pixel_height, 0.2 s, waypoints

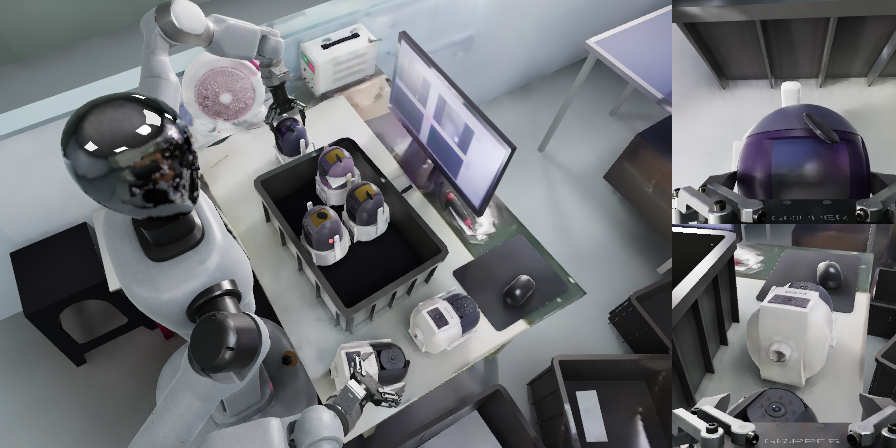R 130 1163 307, 57 58 58, 70 2 -71, 102. L -149 1198 1091, 20 92 -32, -85 0 -53, 101. Camera 1346, 0 85 52, 100 0 0

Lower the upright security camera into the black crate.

L291131159500500500460
